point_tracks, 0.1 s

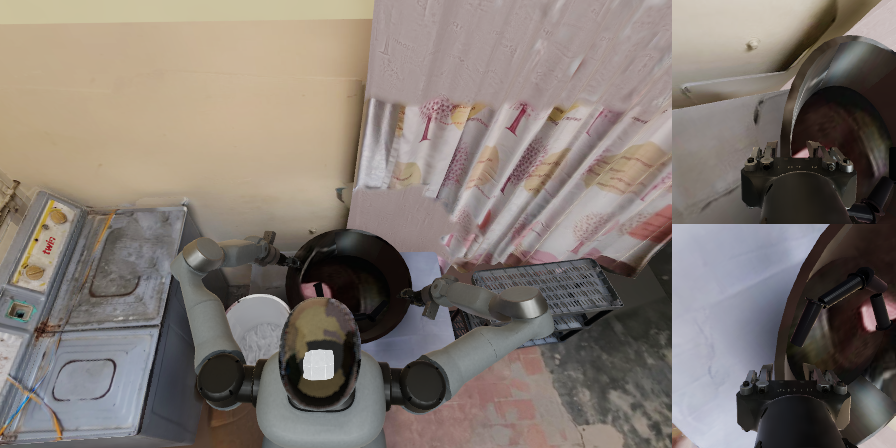R 276 311 1554, -37 25 90, -85 -49 -21, 47. L -166 183 1633, 47 31 83, 87 1 -49, 46. Camera 1560, 2 -56 -83
0: (419.1, 297.1, 1.447)
1: (409.2, 302.8, 1.561)
2: (396.1, 295.6, 1.547)
10: (281.5, 259.6, 1.534)
11: (304.1, 266.5, 1.617)
12: (291.6, 265.5, 1.649)

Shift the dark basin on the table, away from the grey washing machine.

0: (418.4, 297.8, 1.451)
1: (407.8, 302.9, 1.564)
2: (396.7, 296.9, 1.553)
10: (282.3, 260.3, 1.537)
11: (303.9, 267.0, 1.623)
12: (293.3, 266.2, 1.651)
